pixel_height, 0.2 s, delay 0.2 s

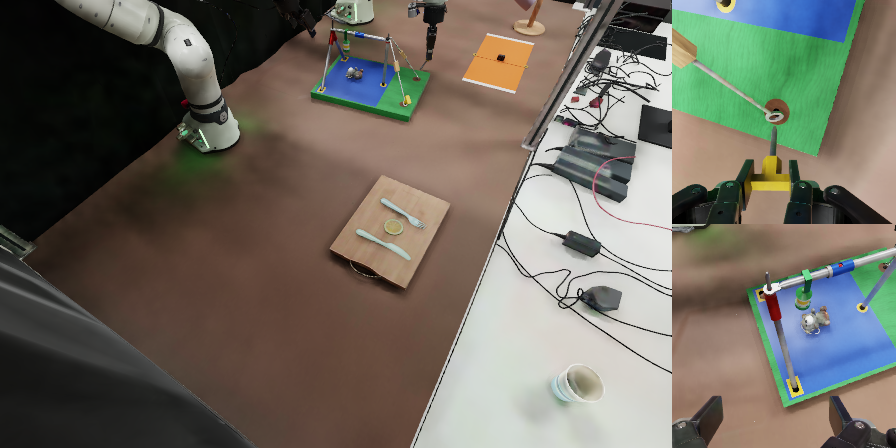R -122 577 1199, 32 88 35, 73 1 -68, 87. L 347 726 1290, 2 96 -27, 18 27 95, 32. Camera 845, -2 83 56, 100 2 0

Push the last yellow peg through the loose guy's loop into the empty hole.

R305030268500500500501 L430057114500501495468
